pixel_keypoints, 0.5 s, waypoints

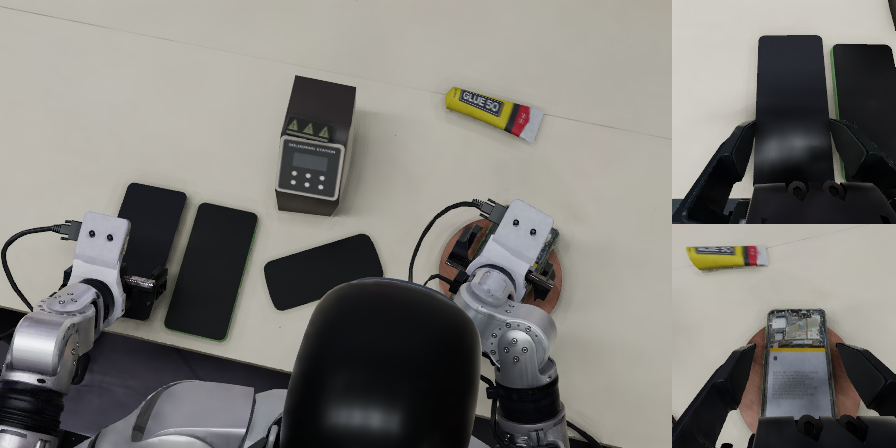R 204 29 970, 36 -34 87, 86 47 -18, 82. L -241 50 985, 16 -30 94, 97 19 -11, 74. Camera 955, 0 -37 -93

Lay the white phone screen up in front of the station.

R654603501635508502718573500 L248623499315569501272555496
